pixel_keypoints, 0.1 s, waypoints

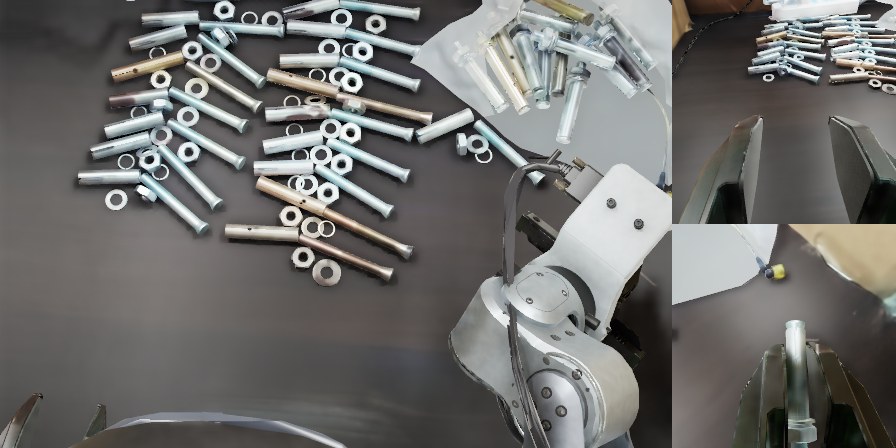R 197 27 733, 57 -22 79, 70 63 -33, 10. L -166 119 650, 18 -80 57, 98 19 -4, 35. Camera 759, 0 -31 -95

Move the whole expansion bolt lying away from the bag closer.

R658635491714516489736545497 L163933500273799500194775500
